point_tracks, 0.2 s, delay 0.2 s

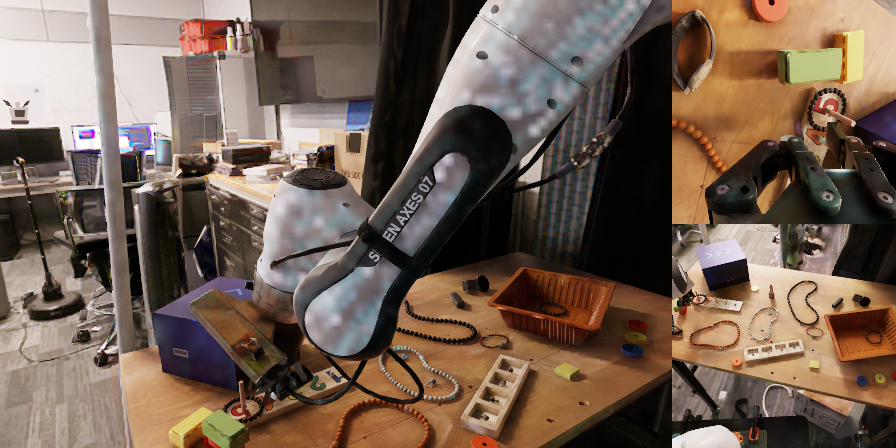R -105 239 637, -25 85 46, -70 -49 52, 24. Camera 466, -3 -97 -25
0: (279.3, 328.3, 0.582)
1: (272.9, 400.8, 0.626)
2: (254.0, 379.6, 0.649)

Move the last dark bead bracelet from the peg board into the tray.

0: (274.2, 331.2, 0.588)
1: (269.0, 401.7, 0.634)
2: (250.8, 380.7, 0.657)
